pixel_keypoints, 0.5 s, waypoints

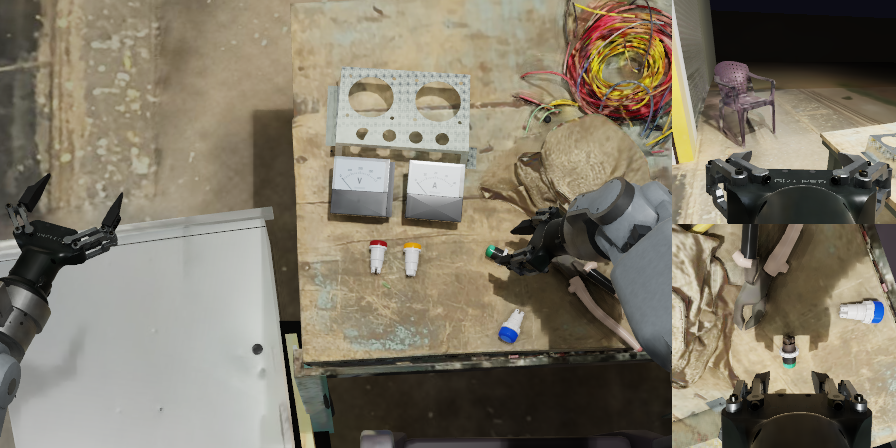R 254 34 1231, -34 12 93, -51 81 -29, 50. L -330 -54 1103, 27 -78 57, 96 25 -11, 102. Camera 1227, 0 -34 -94

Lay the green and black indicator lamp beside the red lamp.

R709530537671517532653570533
